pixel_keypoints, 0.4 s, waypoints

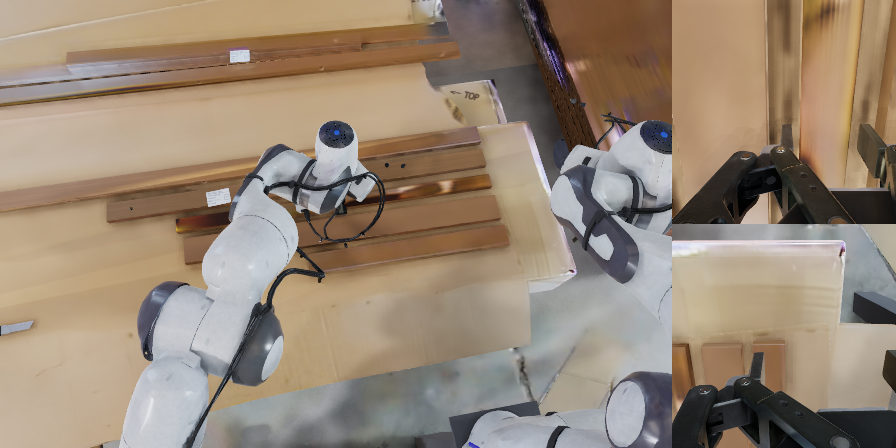R 492 -8 1123, 0 35 93, 16 92 -35, 85. L 2 -57 1347, 0 35 94, -16 -93 34, 51. Camera 1260, 0 -36 -93

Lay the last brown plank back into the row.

R758460501724460502741532499 L492434456491444461495488458
